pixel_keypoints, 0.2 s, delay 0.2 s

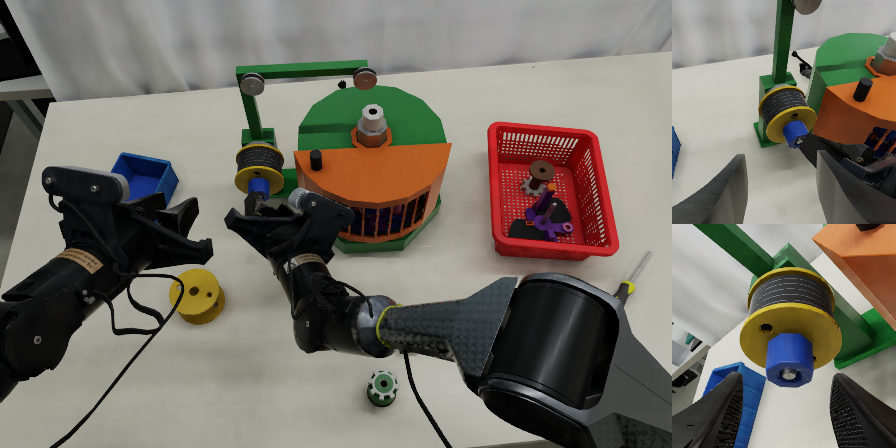R -94 -23 698, -39 -59 71, 69 32 65, 45. L -182 -19 560, 29 -47 83, 96 15 -25, 34. Camera 716, -2 -51 -86

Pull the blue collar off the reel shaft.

R462561504412467503450492506 L265561500362480499316469501
